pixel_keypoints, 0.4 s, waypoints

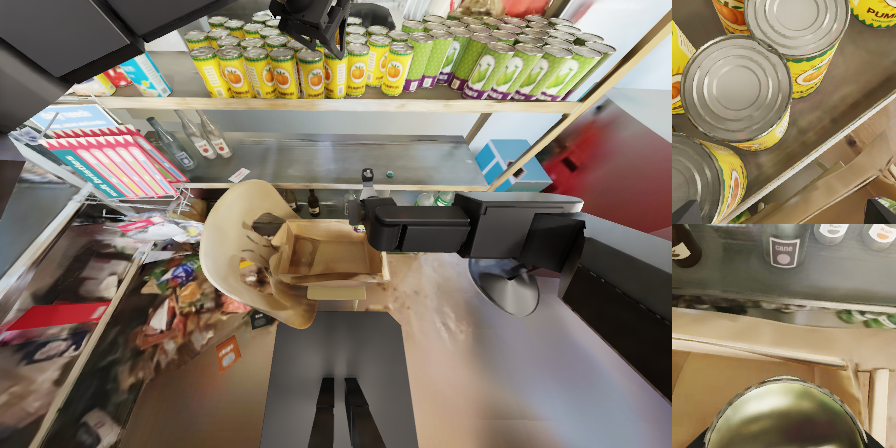R 81 -36 562, -3 -6 100, 100 -6 3, 53. L -19 -333 354, 34 -1 94, 81 52 -29, 64. Base. Camera 246, 1 -49 -87

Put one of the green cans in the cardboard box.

R529502599517498580527498578 L455126524506241519474226513
